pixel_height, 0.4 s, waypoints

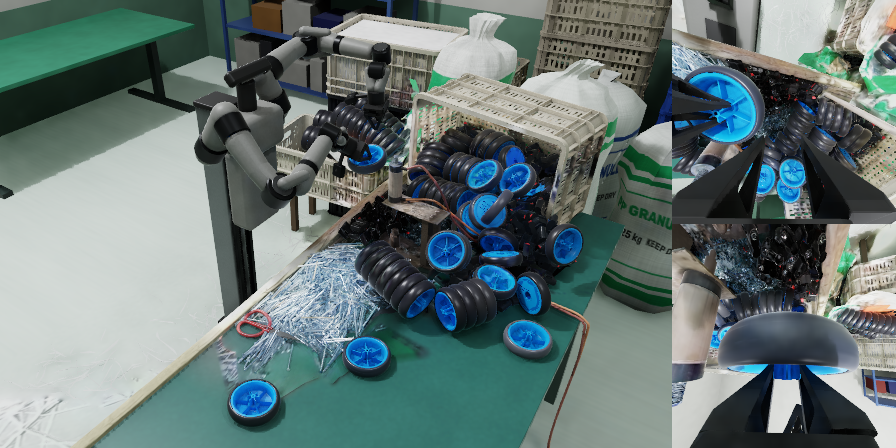R 104 957 1817, 62 61 49, -65 4 76, 27. L 145 876 1901, 9 99 14, 33 -16 93, 43. Camera 1287, 0 56 83, 100 0 0

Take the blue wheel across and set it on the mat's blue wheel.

R366155331500500500473 L378118424493499491501
